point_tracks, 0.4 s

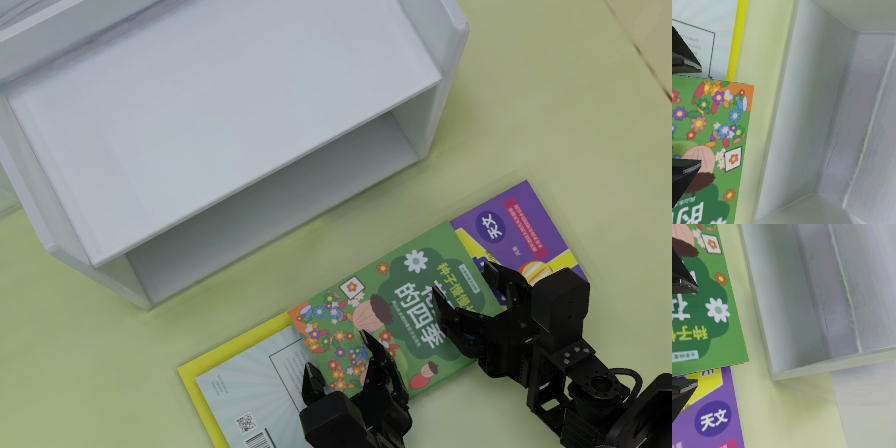R 144 69 1016, -50 -54 68, 86 -37 35, 65. L 6 147 1008, -27 -65 71, 84 -52 -15, 65. Camera 1086, 0 -21 -98
0: (532.0, 352.7, 0.935)
1: (432.0, 300.0, 1.002)
2: (493.3, 270.7, 1.031)
10: (373.2, 443.5, 0.922)
11: (373.3, 336.5, 1.001)
12: (309.2, 374.5, 1.014)

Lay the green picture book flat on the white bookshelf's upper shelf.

0: (521.3, 354.1, 0.898)
1: (415.9, 303.0, 0.963)
2: (476.1, 271.8, 0.994)
10: (369.1, 440.4, 0.881)
11: (376.9, 328.8, 0.958)
12: (311.1, 362.8, 0.975)
